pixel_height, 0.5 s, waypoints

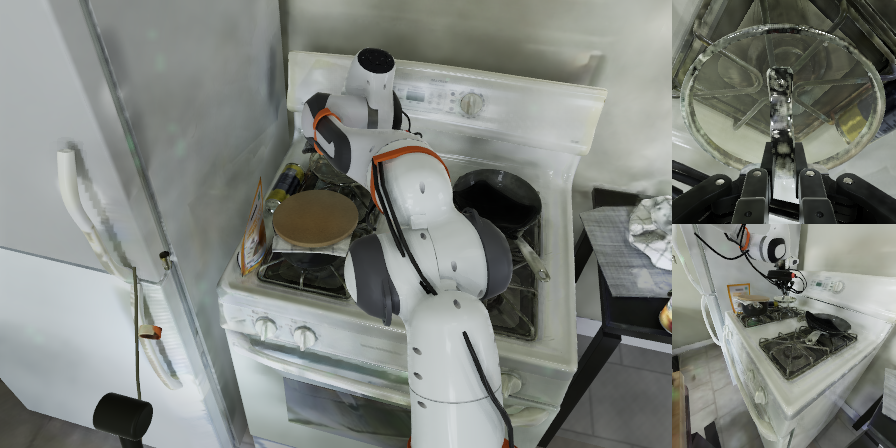R 18 827 1024, -16 91 37, -93 -1 -38, 17. Camera 970, 0 73 69, 100 0 0

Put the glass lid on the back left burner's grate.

R343160104501497500483
